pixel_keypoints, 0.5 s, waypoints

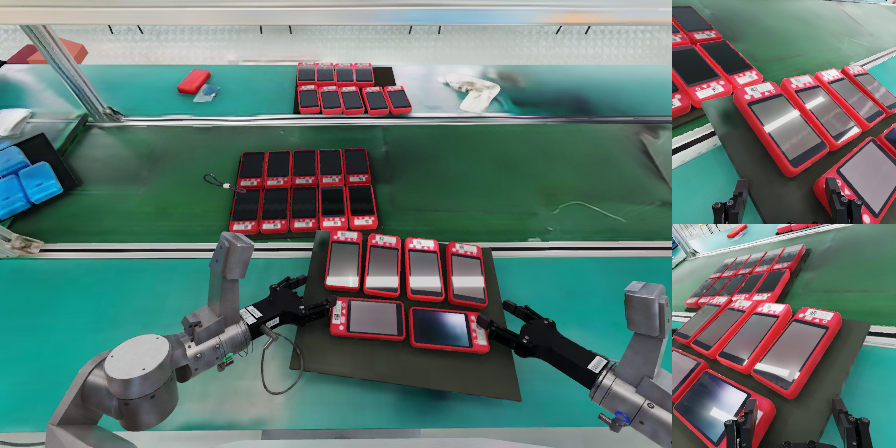R 268 150 484, -55 -35 76, 83 -16 53, 70. L -36 116 507, 71 -22 67, 70 32 -64, 70. Camera 565, 0 -55 -83

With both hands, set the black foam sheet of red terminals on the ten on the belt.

R720677519624620506652597512 L415622504497603488465568498
